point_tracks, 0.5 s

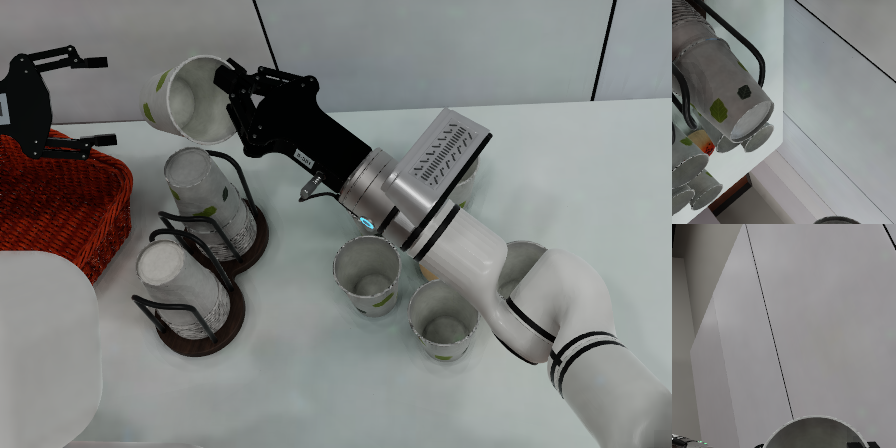R -91 -125 642, -79 -61 8, 55 -66 51, 3. L -215 -109 683, 95 -12 29, -5 -97 -23, 62. Camera 806, -15 -48 -87
0: (341.5, 161.0, 0.633)
1: (220.1, 83.3, 0.636)
2: (237.0, 68.2, 0.647)
10: (-50.1, 112.2, 0.648)
11: (91.0, 55.7, 0.674)
12: (102.0, 147.5, 0.693)

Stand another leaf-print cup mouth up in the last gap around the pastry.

0: (444.1, 152.0, 0.623)
1: (315.8, 96.2, 0.651)
2: (328.7, 83.3, 0.662)
10: (-97.1, 118.4, 0.640)
11: (47.4, 60.8, 0.667)
12: (59.9, 153.6, 0.685)
